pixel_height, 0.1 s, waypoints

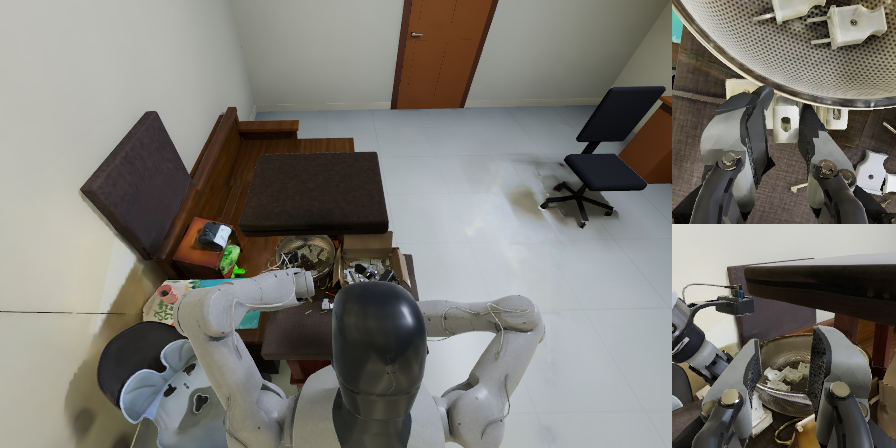R 49 852 544, -74 -35 58, 60 6 80, 31. L -160 998 577, -12 84 53, 97 0 22, 15. Camera 1078, -1 75 66, 100 2 0

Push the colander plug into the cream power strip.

R354270226502500500499 L299284069499500500485
